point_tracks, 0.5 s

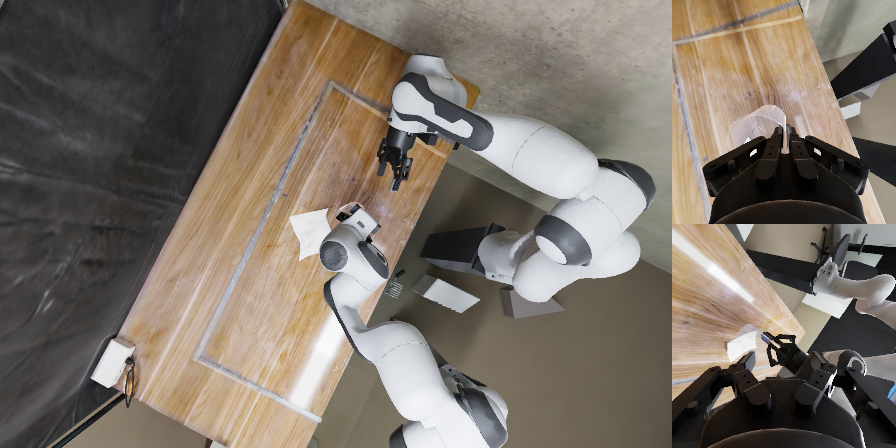R 139 -117 1117, -23 83 50, 31 55 -77, 85. L 68 0 1242, 23 -23 95, 72 69 -1, 5. Camera 1392, 0 -6 -100
0: (400.1, 139.8, 1.056)
1: (379.1, 172.3, 1.157)
2: (394.9, 190.4, 1.076)
10: (350.8, 233.6, 1.129)
11: (361.4, 226.7, 1.242)
12: (355.3, 221.0, 1.243)

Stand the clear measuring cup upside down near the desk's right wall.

0: (399.1, 145.8, 1.084)
1: (374.4, 181.2, 1.165)
2: (384.3, 191.9, 1.068)
10: (336.3, 251.7, 1.109)
11: (359.0, 232.2, 1.195)
12: (354.0, 227.3, 1.196)
